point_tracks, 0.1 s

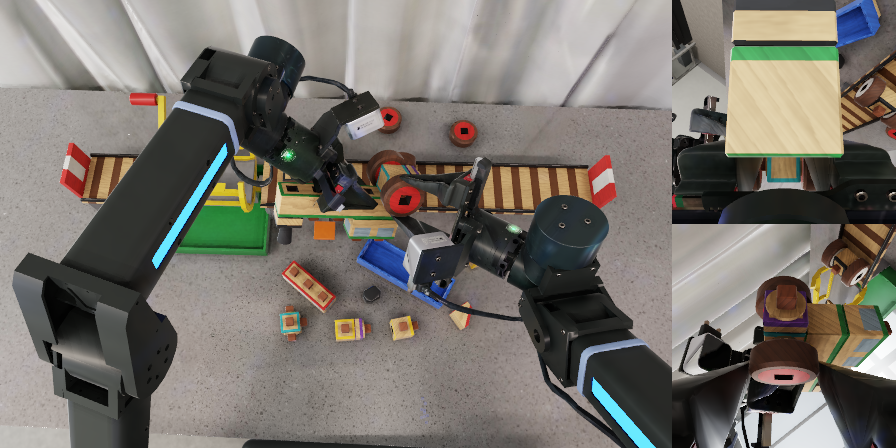R 83 -30 590, -77 -45 46, -13 81 57, 51. L 36 -35 624, 74 42 53, -23 -58 78, 31. Camera 845, -1 -33 -94
0: (497.6, 245.8, 0.535)
1: (412.1, 172.7, 0.570)
2: (399.3, 222.9, 0.610)
10: (290.0, 148.5, 0.560)
11: (359.2, 185.7, 0.644)
12: (370.3, 207.6, 0.604)

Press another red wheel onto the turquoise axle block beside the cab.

0: (495.9, 241.1, 0.534)
1: (408.4, 182.6, 0.584)
2: (403.6, 204.0, 0.602)
10: (294.6, 149.7, 0.554)
11: (370.6, 194.5, 0.619)
12: (374.4, 203.1, 0.603)
